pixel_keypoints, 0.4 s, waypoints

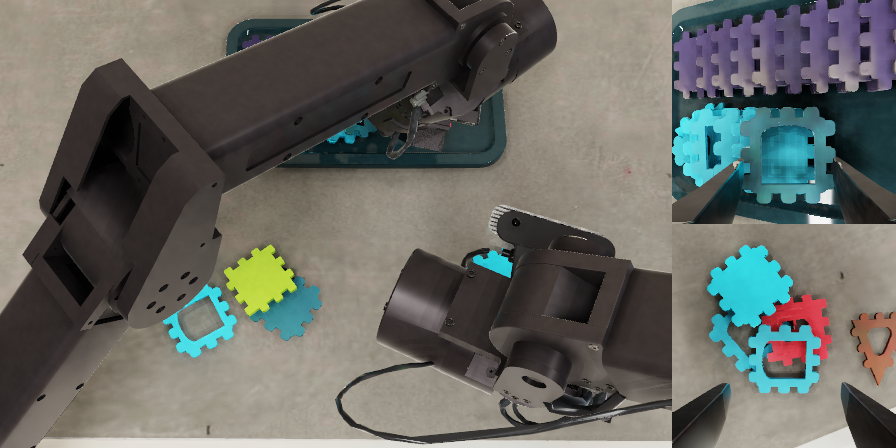R 144 98 652, 18 12 98, 93 29 -21, 65. L 16 -100 762, -35 1 94, 93 15 35, 51. Camera 701, 0 -37 -93

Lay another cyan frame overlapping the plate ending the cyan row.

R690681528629649524738703523 L573313508549352505487332509
